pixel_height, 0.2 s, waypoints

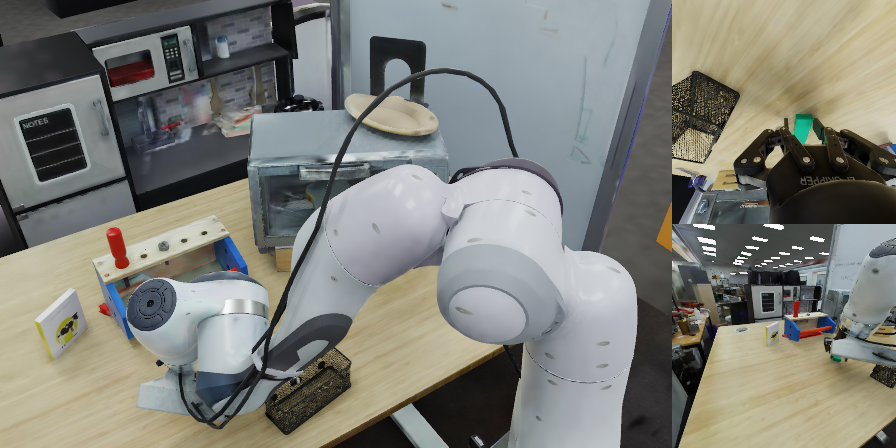R -202 897 703, 9 91 40, -98 1 20, 48. Camera 915, 0 63 78, 100 0 0

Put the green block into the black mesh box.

R218372012502501501459
